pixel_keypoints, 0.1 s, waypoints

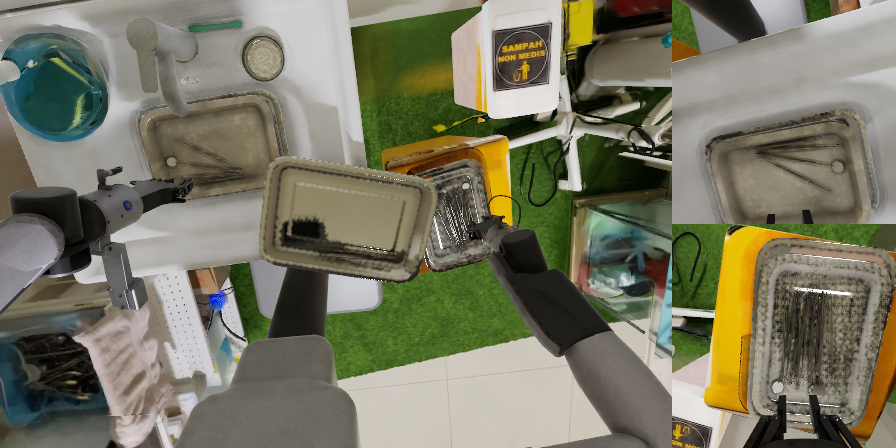R 344 -5 936, 4 -25 97, -92 36 13, 21. L -273 -69 670, 14 -31 94, -99 -10 11, 26. Camera 747, -1 33 -94

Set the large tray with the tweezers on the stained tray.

R660518501648493501635501500 L330489445351453452381460458
